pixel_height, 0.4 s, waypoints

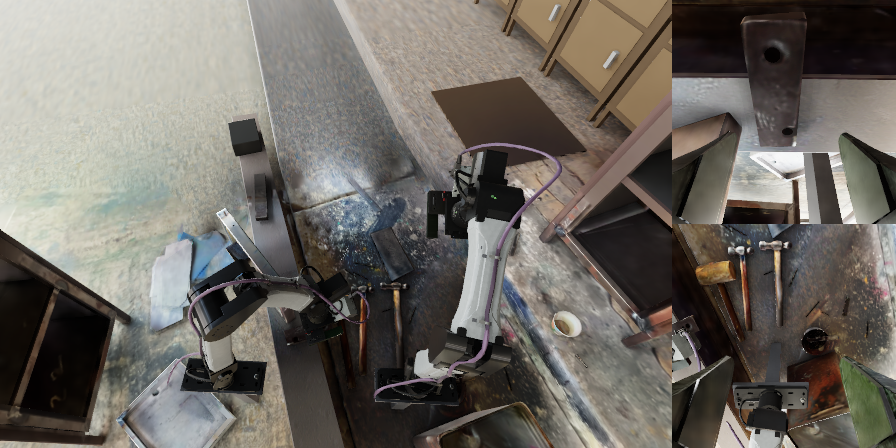R 266 671 421, 2 88 48, 100 0 -6, 87. L -70 1019 314, 11 99 2, 30 -2 -95, 83. Camera 1362, 0 83 56, 100 0 0

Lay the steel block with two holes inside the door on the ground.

L309327329500502502499
